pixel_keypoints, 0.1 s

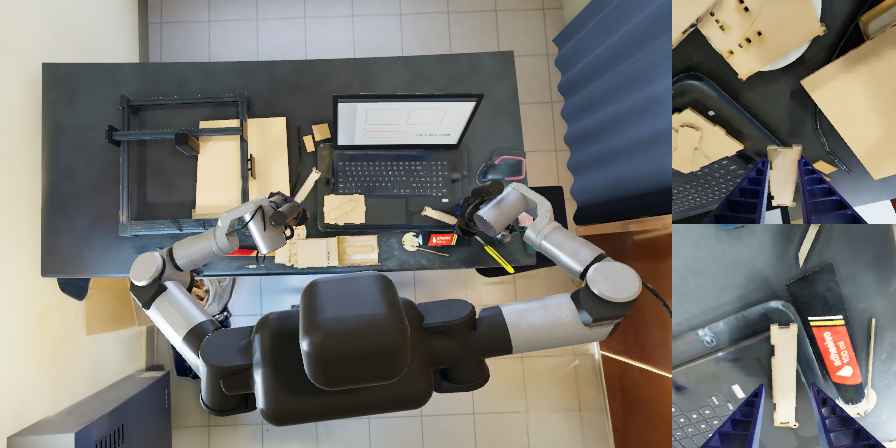R 353 -13 1158, -1 9 100, -33 94 -8, 40. L -114 -63 1143, 15 -19 97, -85 -52 3, 25. Camera 1234, 0 -9 -100

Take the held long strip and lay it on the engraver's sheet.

R633487500623477501616510500 L443476504450463503456467504
